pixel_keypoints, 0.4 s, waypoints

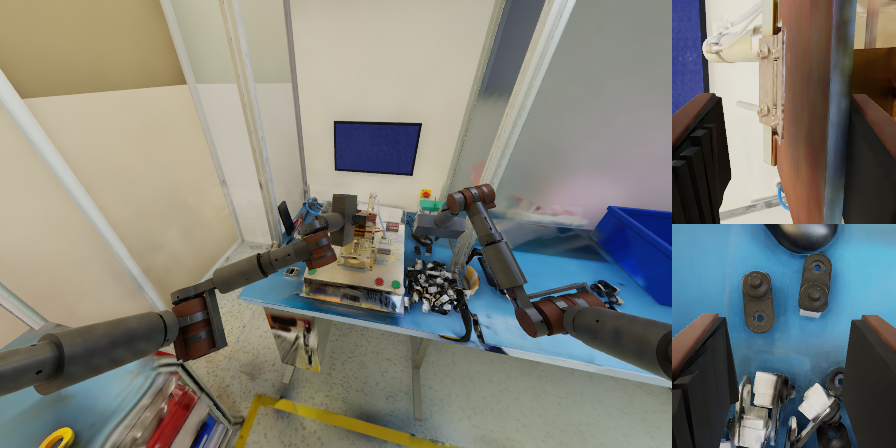R 358 46 864, 15 36 92, 97 12 -21, 32. L 66 -26 762, 42 -11 90, -8 98 16, 30. Base. Head 0 34. Camera 684, -2 -82 -57

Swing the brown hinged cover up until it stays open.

R612519405596534417608536419 L504485494520479489520461481 B500500499 E500499
